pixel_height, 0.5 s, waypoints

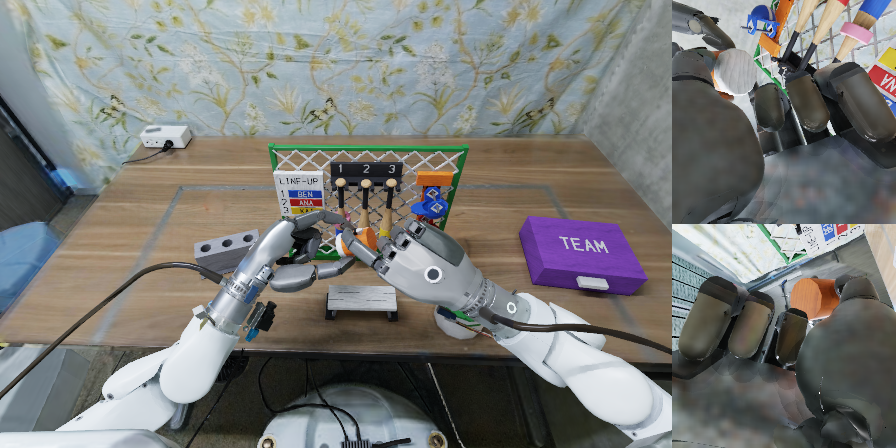R 26 385 327, -51 27 82, 46 89 -1, 33, tips -54 -139 236, -54 -185 237, -22 -139 139, -2 -145 134, 13 -153 126. L 9 394 327, 97 21 10, -3 -34 94, 33, tips -53 149 218, -55 196 219, -21 151 135, -3 156 125, 14 163 110. Camera 630, -2 73 69, 100 2 0

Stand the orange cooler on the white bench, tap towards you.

R360242245500500500522t495509501i496490501 L348246236500500500467t500500500i500500500r500500500
